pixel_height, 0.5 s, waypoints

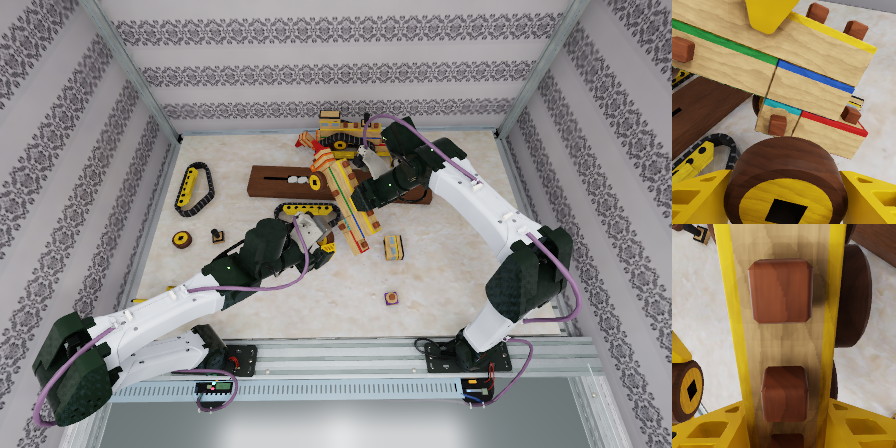R 50 639 421, -60 79 10, 67 44 60, 31. L -39 666 341, 69 44 58, 60 11 -80, 51. Camera 848, -1 87 49, 100 1 0

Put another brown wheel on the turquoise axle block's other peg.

R361203208499500500469 L328236172492496494460
